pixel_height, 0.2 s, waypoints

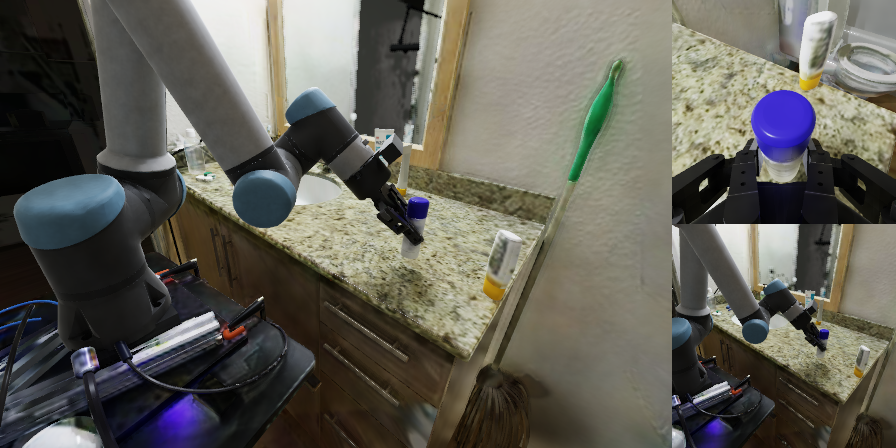R 150 242 463, 69 71 -16, -23 0 -97, 33. Camera 328, 1 45 89, 100 -2 0

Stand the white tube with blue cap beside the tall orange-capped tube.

R416212115500500499467
